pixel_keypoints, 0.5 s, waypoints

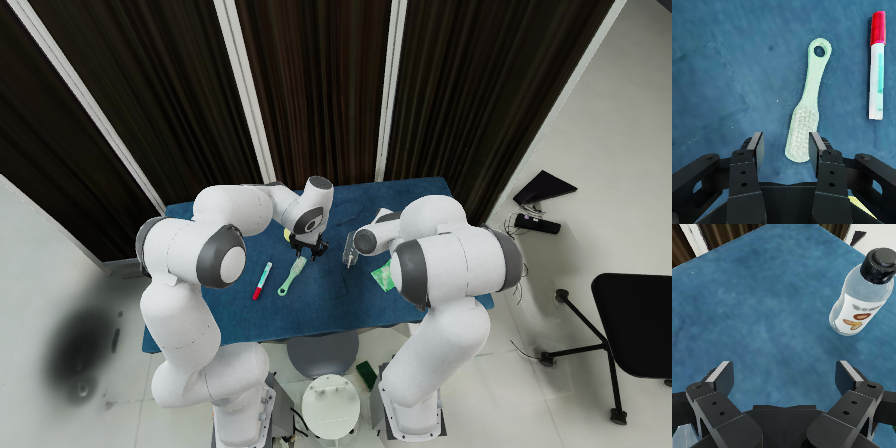R 194 34 1300, 36 -4 93, 85 43 -31, 85. L -103 108 1289, -18 69 70, -96 -28 3, 38. Camera 1235, -2 -54 -84

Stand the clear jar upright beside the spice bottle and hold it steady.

R516527497507523496533533508 L437498532426538514444545508
